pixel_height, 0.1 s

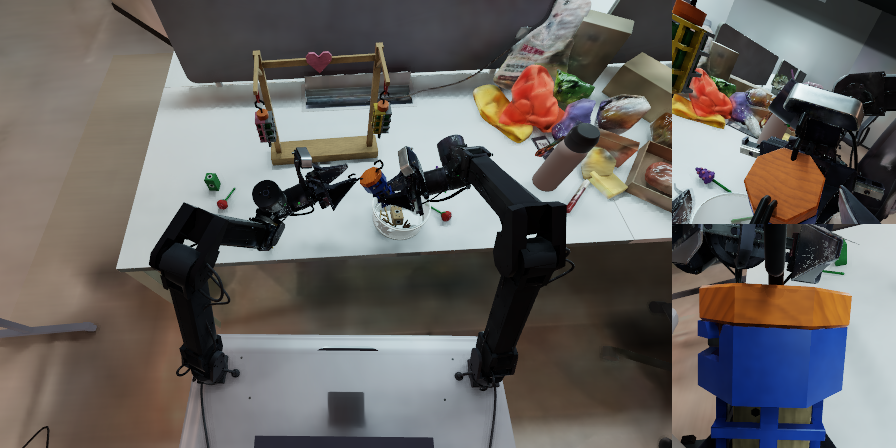R 107 707 473, -94 34 -5, 4 25 97, 38. L 17 649 487, 91 -20 38, 25 -47 -85, 71. Camera 865, -1 87 48, 100 1 0

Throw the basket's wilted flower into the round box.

R384194158500500500462 L347175213510516508501
